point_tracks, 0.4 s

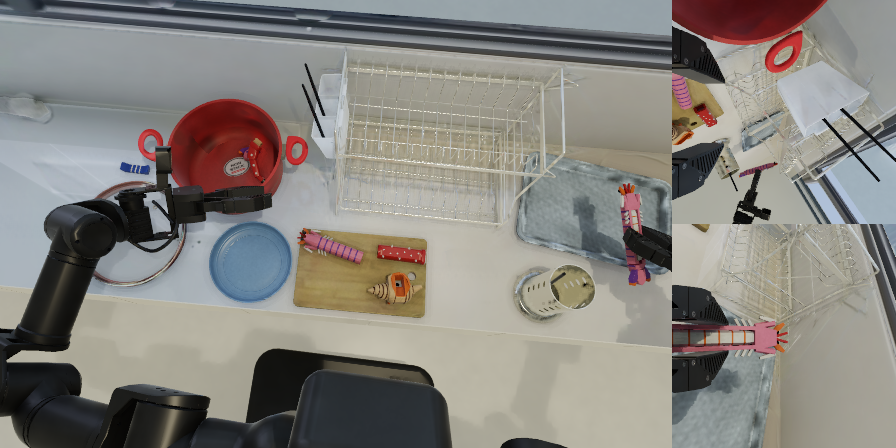R 597 22 859, -35 -52 78, 93 -11 34, 29. L -142 -56 871, 93 -12 34, 36 27 -89, 68. Camera 1019, 0 -29 -96
0: (697.3, 271.7, 0.766)
1: (628.4, 236.3, 0.851)
2: (645.4, 233.4, 0.867)
10: (203.8, 202.5, 0.830)
11: (270.5, 201.2, 0.831)
12: (261.1, 191.9, 0.910)

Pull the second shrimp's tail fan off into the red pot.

0: (689.3, 294.8, 0.714)
1: (616.8, 252.6, 0.779)
2: (622.1, 248.8, 0.789)
10: (233.1, 254.1, 0.828)
11: (297.3, 249.8, 0.802)
12: (294.2, 246.8, 0.891)
